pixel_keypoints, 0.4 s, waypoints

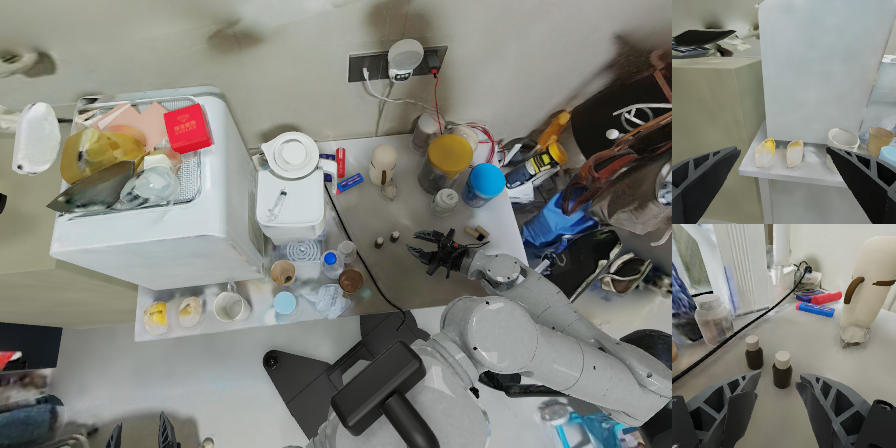R 229 53 1007, -76 -31 57, 55 -78 30, 36. L -386 399 678, -25 -79 57, 97 -23 10, 79. Camera 1033, 0 -35 -94

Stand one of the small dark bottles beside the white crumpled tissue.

R598538533557529529568505531
